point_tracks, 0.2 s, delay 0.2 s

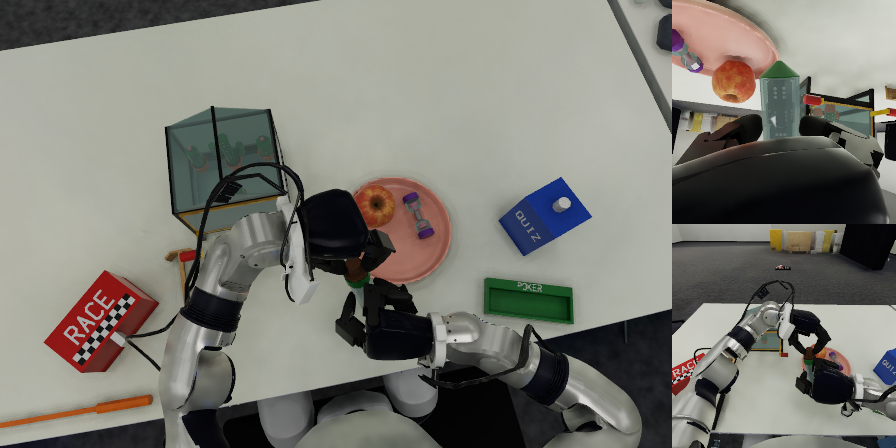R 40 99 627, -33 -57 76, -89 45 -5, 33, tips -20 62 131, -20 101 124, -47 35 52. L 24 55 578, 26 56 79, 96 -22 -16, 19, tips 20 72 130, 16 93 128, 49 36 55. Camera 755, 0 -30 -95
0: (399.8, 358.5, 0.536)
1: (379.8, 284.0, 0.628)
2: (347.2, 300.6, 0.625)
3: (-0.020, 0.062, 0.131)
4: (-0.020, 0.101, 0.124)
5: (-0.047, 0.035, 0.052)
10: (330.2, 213.1, 0.484)
11: (368.1, 262.1, 0.575)
12: (340.0, 268.0, 0.581)
13: (0.020, 0.072, 0.130)
14: (0.016, 0.093, 0.128)
15: (0.049, 0.036, 0.055)

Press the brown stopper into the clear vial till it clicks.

0: (400.1, 358.5, 0.536)
1: (369.3, 288.4, 0.626)
2: (357.0, 294.6, 0.624)
3: (-0.020, 0.063, 0.131)
4: (-0.021, 0.102, 0.125)
10: (329.8, 212.5, 0.483)
11: (372.8, 261.2, 0.573)
12: (334.5, 268.9, 0.581)
13: (0.020, 0.070, 0.131)
14: (0.016, 0.094, 0.129)
